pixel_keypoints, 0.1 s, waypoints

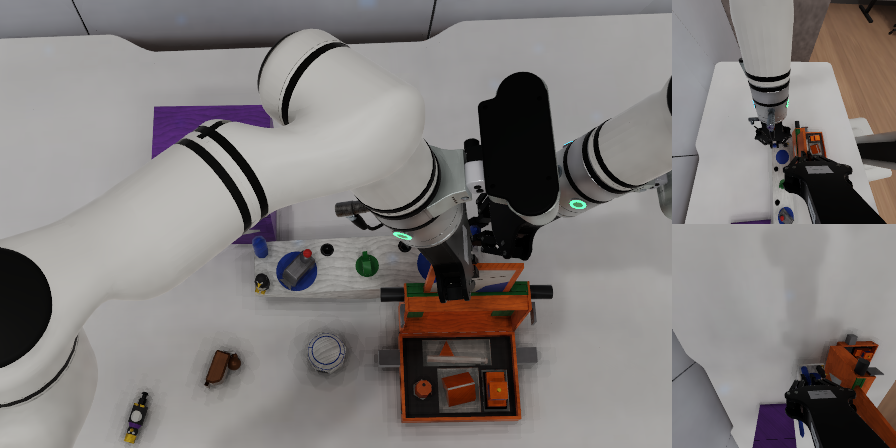R 141 7 896, -42 31 86, 5 95 -32, 13. L 114 37 783, 34 32 88, 0 94 -35, 5. Camera 931, 0 -31 -95

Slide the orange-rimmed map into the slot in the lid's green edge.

R717450500641497497643526502 L592510529628590525627559523
